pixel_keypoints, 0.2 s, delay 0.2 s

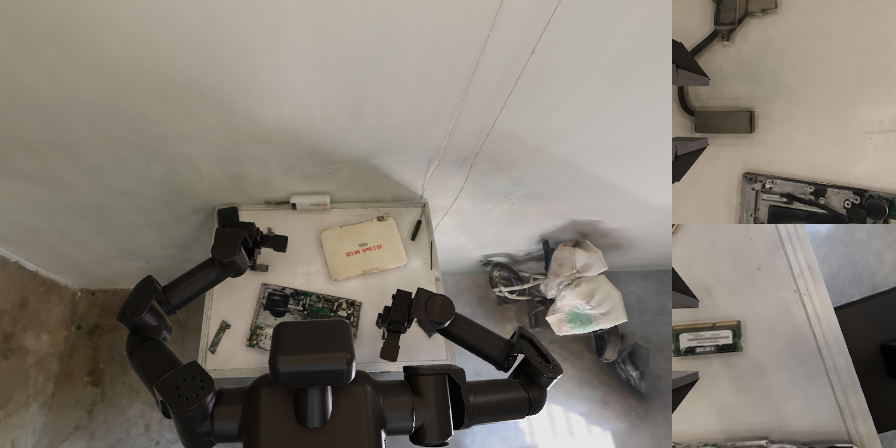R 169 323 1197, -2 46 89, -96 -26 11, 48. L -271 116 1277, 0 45 89, -10 89 -45, 40. Camera 1266, 2 -44 -90

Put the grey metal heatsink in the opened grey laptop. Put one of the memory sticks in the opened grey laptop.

R559641503562657505544651503 L414530502419561504422540500
